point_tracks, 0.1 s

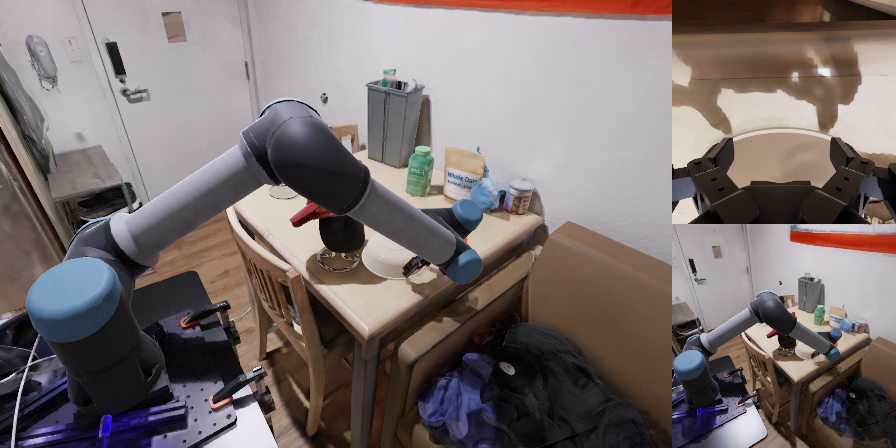R 243 135 1100, -26 56 79, -81 32 -50, 85. Camera 754, 0 -83 -56
0: (435.2, 248.4, 1.006)
1: (428.2, 262.1, 1.126)
2: (404.1, 275.4, 1.074)

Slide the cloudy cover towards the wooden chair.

0: (430.1, 242.7, 1.019)
1: (424.0, 256.6, 1.139)
2: (400.0, 269.8, 1.087)
